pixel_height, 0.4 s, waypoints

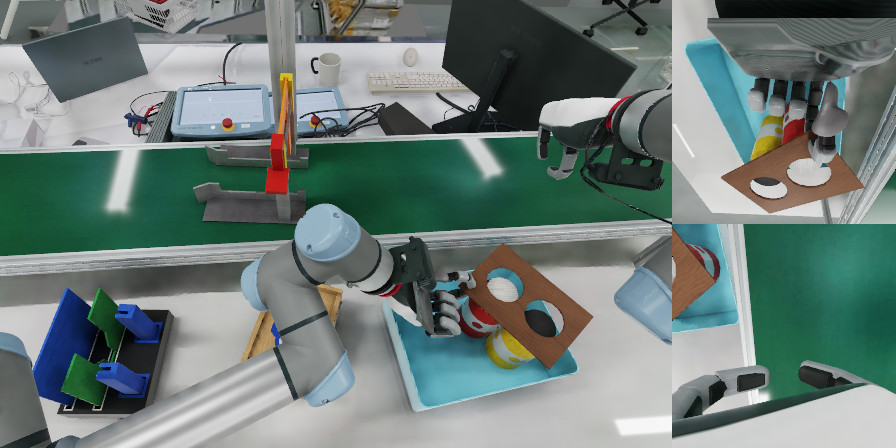R 410 503 488, -1 100 1, -7 -1 100, 22, tips -26 100 205, -24 140 209, -33 93 138, -54 91 136, -77 93 132. L 285 648 306, 98 -8 18, 8 100 0, 3, tips 4 119 189, 7 138 191, 21 107 130, 41 110 127, 63 116 119. Camera 825, 4 83 56, 100 -5 0

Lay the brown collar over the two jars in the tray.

R547162322500500500506t500501500i500499500m500500500r500500500 L474288178500502500497i500500500m500500500r500500500l500500500
